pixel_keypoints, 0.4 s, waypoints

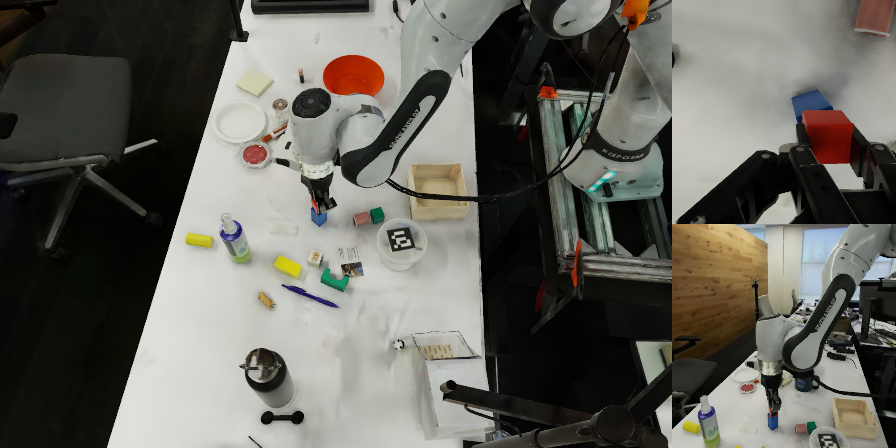R -40 -48 1130, 1 47 88, 47 78 -42, 30. Camera 1056, 1 -47 -88

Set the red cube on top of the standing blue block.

R480428502480465496484475508
